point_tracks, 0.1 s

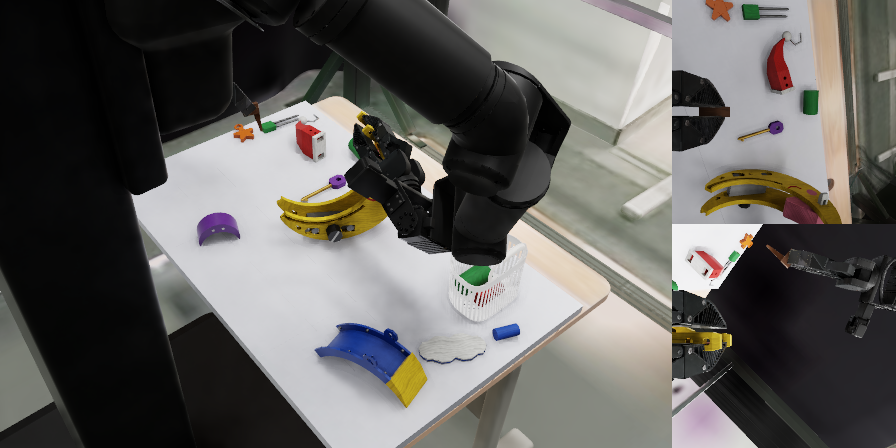R 55 -169 1182, -33 -71 62, 68 -64 -36, 16. L -166 -219 1298, 55 59 58, 36 46 -81, 11. Camera 898, 0 -73 -68
0: (395.8, 171.0, 1.107)
1: (360.9, 131.7, 1.189)
2: (375.8, 116.9, 1.176)
10: (203.7, 59.2, 1.228)
11: (248.6, 109.2, 1.285)
12: (244.4, 103.8, 1.310)

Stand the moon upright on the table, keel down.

0: (401.8, 169.4, 1.116)
1: (368.5, 126.1, 1.191)
2: (376.7, 118.0, 1.184)
10: (203.7, 59.2, 1.228)
11: (247.9, 108.2, 1.290)
12: (245.2, 104.7, 1.306)
